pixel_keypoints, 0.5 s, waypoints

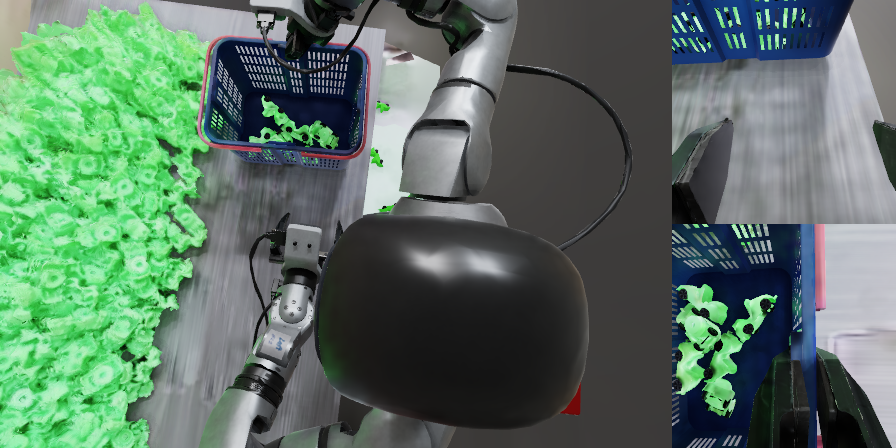R -72 -271 642, -49 16 86, 9 -97 23, 8. L -38 -2 679, 13 -78 62, 99 14 -2, 79. Camera 733, 0 -17 -99

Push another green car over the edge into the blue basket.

R488183535452257531454241528 L464592500507505500447492500
